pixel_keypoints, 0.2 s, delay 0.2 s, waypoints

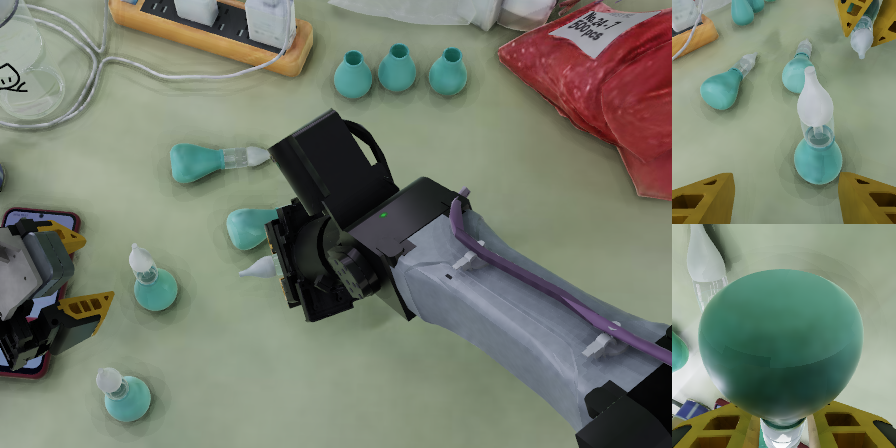R -44 35 790, -42 14 90, 29 96 -1, 20. L -222 43 770, 75 -29 59, 51 83 -24, 50. Camera 801, 0 -39 -92

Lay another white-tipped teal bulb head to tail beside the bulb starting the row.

R496517522436508518446561519 L130650497276634489241530496
